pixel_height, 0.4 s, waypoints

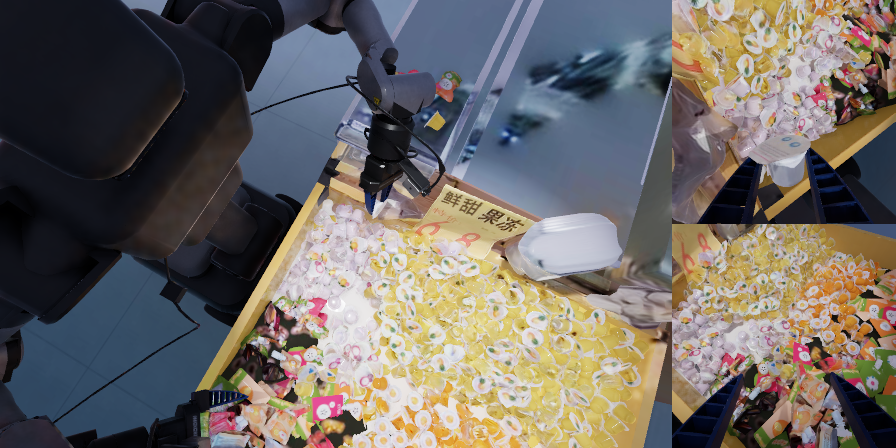R -177 716 -180, 75 65 11, 14 1 -99, 86. L 97 782 278, -8 85 -52, -66 -44 -61, 40. Camera 1081, 0 96 28, 100 0 0

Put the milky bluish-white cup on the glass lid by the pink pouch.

R242424365500500500501 L399161360490503488460
